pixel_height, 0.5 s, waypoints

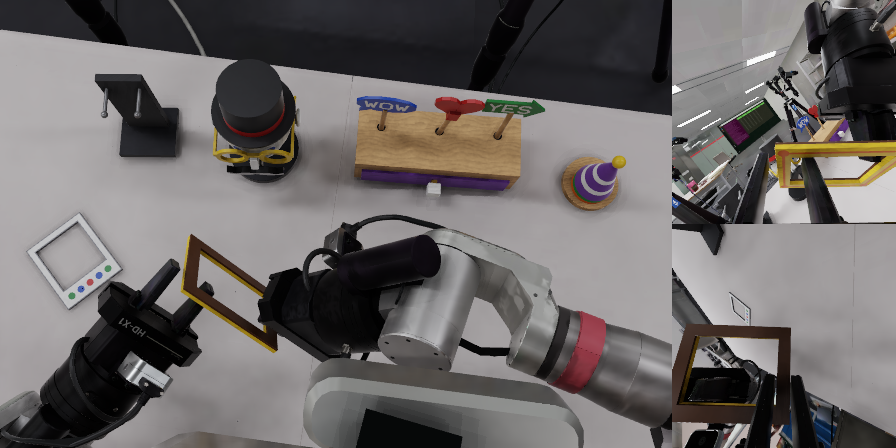R -67 783 79, -64 77 -1, 69 57 -44, 15. L -162 725 117, 66 -25 70, 69 57 -45, 33. Camera 934, 0 97 24, 100 0 0

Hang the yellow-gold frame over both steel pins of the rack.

R278323150500500500485 L187279210500499500467
